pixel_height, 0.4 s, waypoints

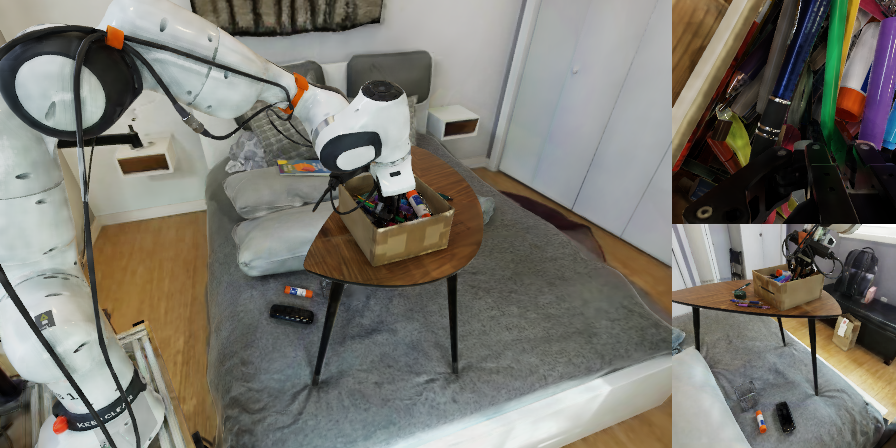R 133 486 711, 17 94 31, 57 -35 75, 8. Camera 552, -1 58 81, 100 1 0

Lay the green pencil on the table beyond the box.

R392215067500500500492
